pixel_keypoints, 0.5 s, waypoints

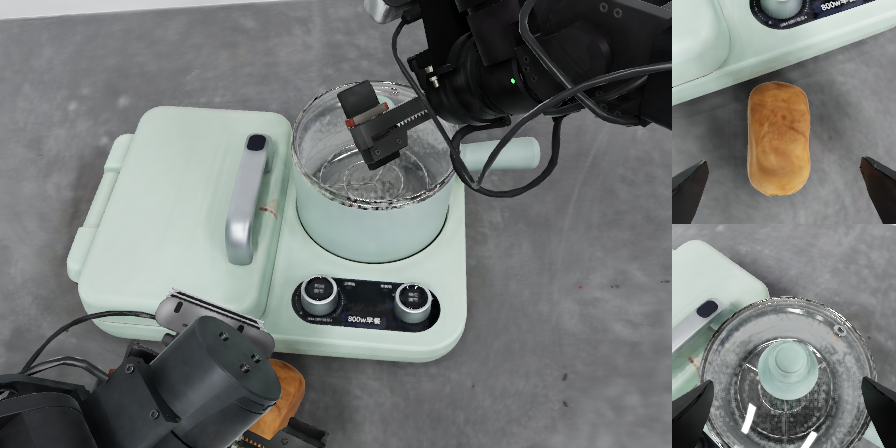R 53 -99 595, -40 0 92, 82 -45 35, 86. L -73 150 560, 24 10 97, 91 33 -26, 86. Camera 620, 0 -61 -79

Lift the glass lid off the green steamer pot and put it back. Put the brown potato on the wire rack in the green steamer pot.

R644284504510361504609286503 L340828501468824501351742501
